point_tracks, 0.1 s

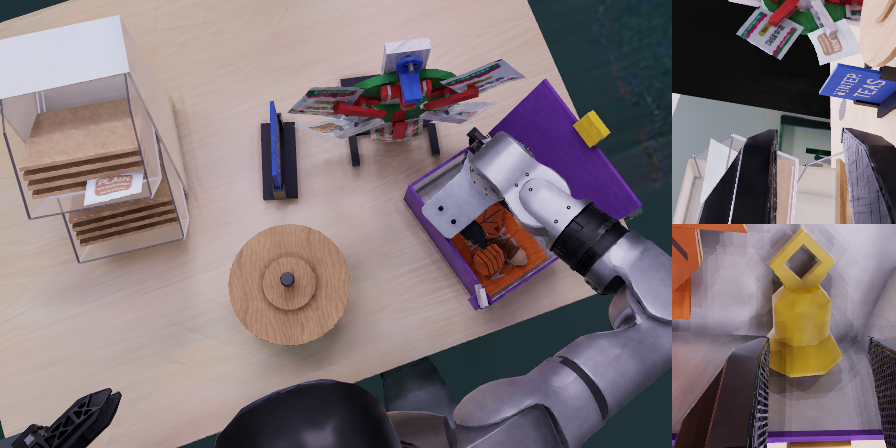R 178 -64 941, 6 -6 100, -70 -71 0, 29. L -225 178 781, 70 -70 15, 12 32 94, 19. Camera 968, 0 -20 -98
0: (499.2, 170.4, 0.822)
1: (499.2, 185.5, 0.941)
2: (470.5, 156.2, 0.941)
10: (17.5, 493.0, 0.763)
11: (117.4, 405.0, 0.799)
12: (101.7, 400.6, 0.762)

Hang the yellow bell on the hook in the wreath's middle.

0: (497.4, 174.2, 0.832)
1: (498.0, 189.0, 0.951)
2: (469.7, 160.6, 0.951)
10: (17.6, 493.0, 0.763)
11: (117.5, 405.0, 0.800)
12: (101.5, 400.5, 0.762)
